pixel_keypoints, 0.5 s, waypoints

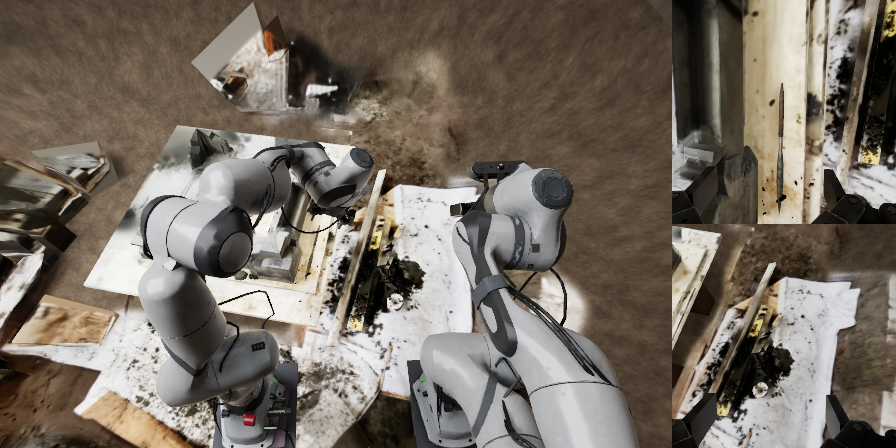R 351 -29 953, 0 8 100, 100 -3 0, 88. L -34 -5 1226, -28 46 84, 94 30 15, 88. Camera 1192, -2 -54 -84

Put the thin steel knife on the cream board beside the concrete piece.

L500470501505505501474491501
